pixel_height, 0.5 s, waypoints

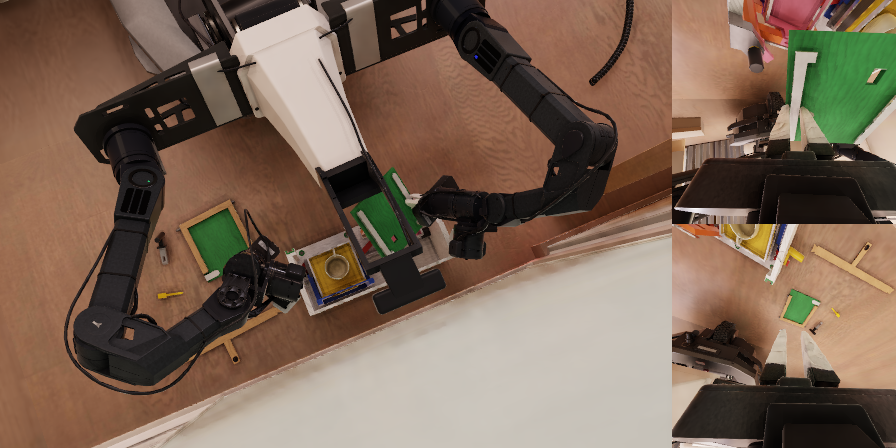R -155 1140 91, -4 99 15, -68 8 -73, 17. L 162 1223 233, -56 79 23, -64 -24 -73, 11. Camera 1494, 0 99 15, 100 0 0

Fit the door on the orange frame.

R248249378500436476501 L342208235472535553489
